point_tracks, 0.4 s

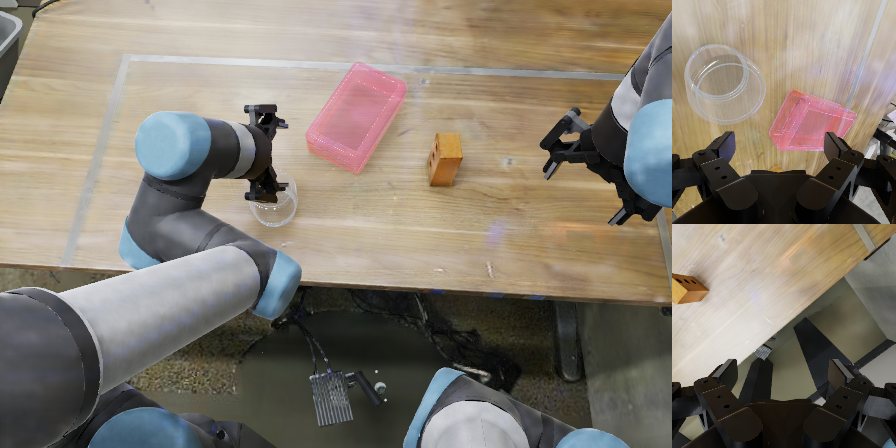R 302 -36 678, -3 47 88, 72 62 -31, 85. L -86 -108 881, 34 -7 94, 0 -100 -8, 85. Camera 896, 2 -42 -91
0: (631.8, 134.3, 0.572)
1: (547.0, 169.0, 0.695)
2: (620.5, 221.2, 0.662)
10: (243.9, 151.9, 0.769)
11: (281.5, 122.3, 0.877)
12: (281.7, 188.8, 0.885)

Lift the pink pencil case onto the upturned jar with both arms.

10: (265.5, 140.5, 0.786)
11: (313.7, 124.8, 0.893)
12: (277.8, 178.2, 0.910)
